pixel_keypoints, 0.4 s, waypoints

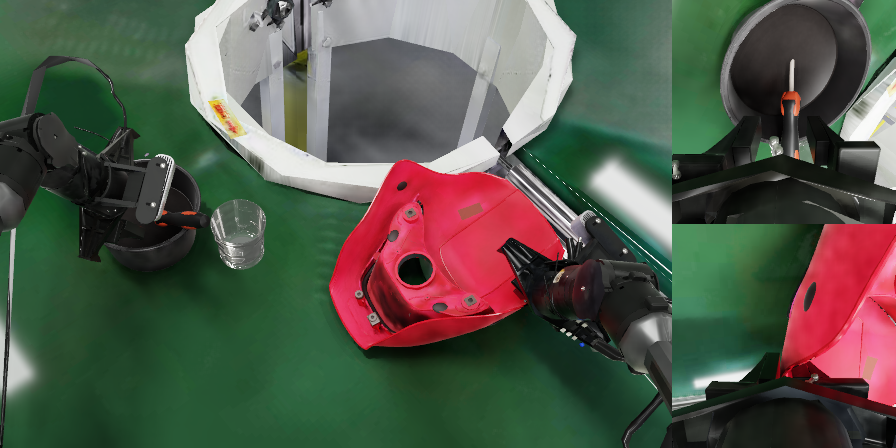R 244 92 896, -11 15 98, -67 -74 4, 7. L -249 -17 903, 25 28 93, 23 -95 22, 39. Camera 863, 4 -57 -82

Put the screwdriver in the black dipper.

R734601500698617500687600500 L254428512320439509306510509
